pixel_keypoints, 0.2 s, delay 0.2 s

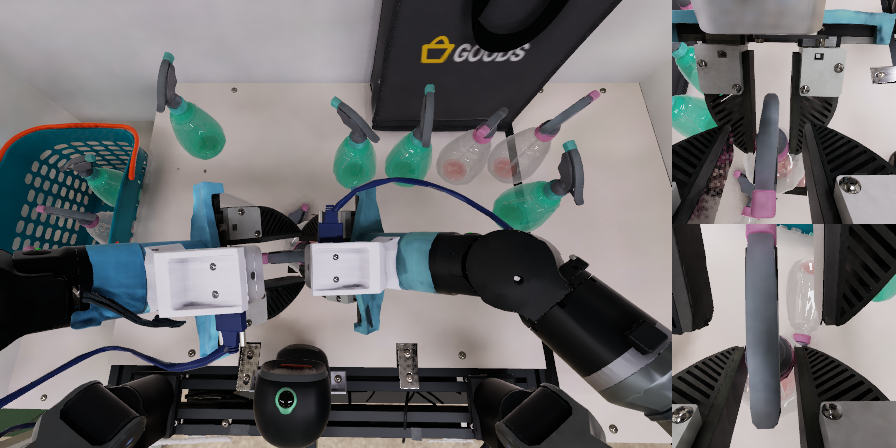R -35 39 410, -72 3 69, -3 -100 1, 30. L -54 39 355, 71 -2 71, 4 100 -2, 44. Camera 583, -1 -28 -96

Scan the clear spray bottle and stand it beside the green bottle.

R548550499475554500474532499 L249592303405606355399505349
